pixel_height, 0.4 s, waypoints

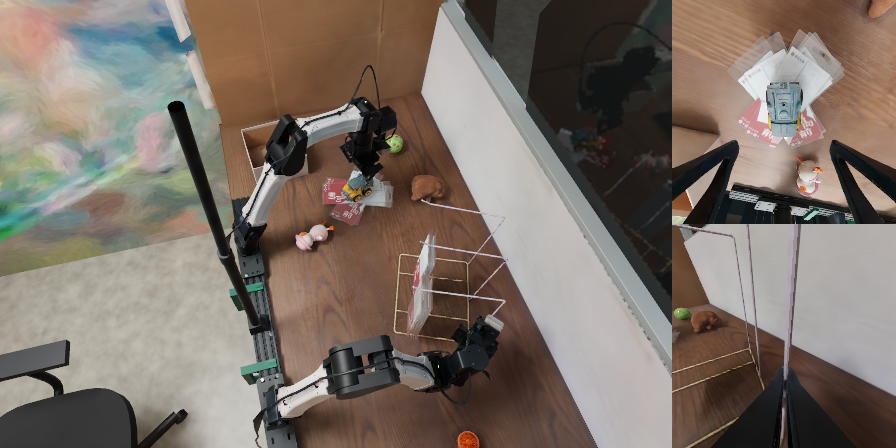R 384 1092 388, 60 16 78, 79 1 -61, 3. L 74 1106 884, -2 100 0, 56 1 -83, 91. Camera 1240, 0 85 52, 100 0 0

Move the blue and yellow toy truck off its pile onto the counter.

R488320149500500500497 L357188041498499500501
